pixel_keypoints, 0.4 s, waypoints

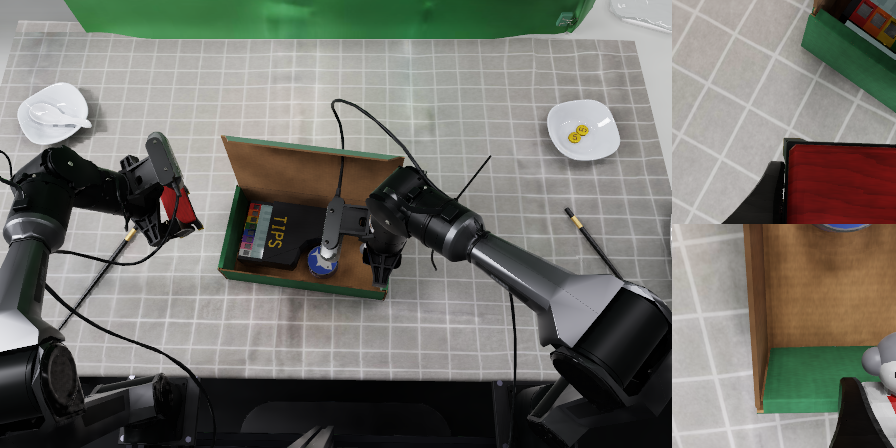R 67 40 786, -3 32 95, 15 -94 32, 30. L -249 -26 791, 38 13 91, 43 85 -30, 76. Camera 856, -2 -34 -94

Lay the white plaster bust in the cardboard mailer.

R543502501533556504537520499 L283454500352509502334442498
